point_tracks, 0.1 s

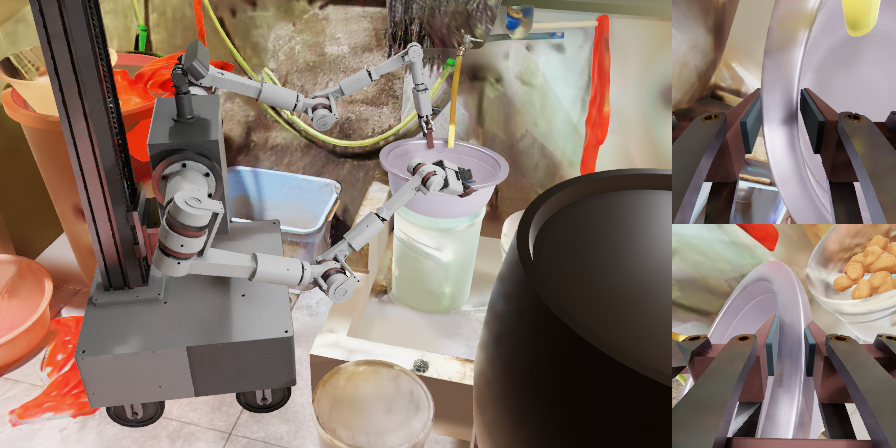R 395 -110 1928, 61 11 78, 19 94 -28, 17. L 315 -274 2240, 21 89 40, 13 38 -91, 31. Camera 1618, 0 -83 -56
0: (452.2, 179.5, 1.834)
1: (470.1, 180.3, 1.933)
2: (473.2, 191.9, 1.923)
10: (423.4, 109.0, 2.192)
11: (430.9, 145.1, 2.217)
12: (427.0, 141.0, 2.264)

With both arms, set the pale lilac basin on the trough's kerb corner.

0: (452.7, 167.4, 1.814)
1: (471.8, 175.7, 1.910)
2: (473.6, 181.9, 1.902)
10: (424.4, 113.9, 2.202)
11: (430.7, 149.3, 2.227)
12: (429.2, 148.4, 2.247)
